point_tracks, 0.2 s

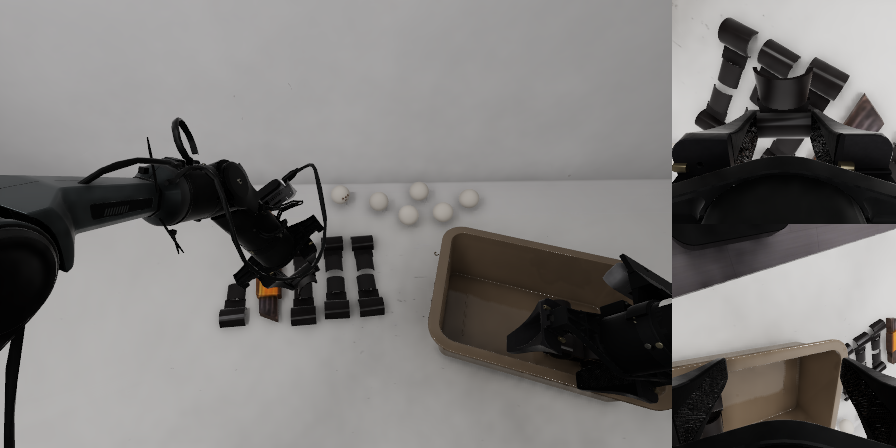R 252 158 439, -41 48 78, -87 -47 -17, 98. L -56 77 599, 37 53 77, -80 61 -3, 42. Camera 586, -2 -66 -75
0: (665.5, 333.7, 0.346)
1: (591.6, 380.8, 0.449)
2: (512.9, 338.6, 0.429)
10: (260.6, 234.0, 0.507)
11: (284.7, 284.3, 0.598)
12: (315.9, 260.5, 0.600)

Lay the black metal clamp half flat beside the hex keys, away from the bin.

0: (662.9, 314.4, 0.375)
1: (631.0, 367.0, 0.468)
2: (536.4, 333.3, 0.477)
10: (238.2, 224.6, 0.546)
11: (249.4, 260.8, 0.652)
12: (279.5, 248.9, 0.654)
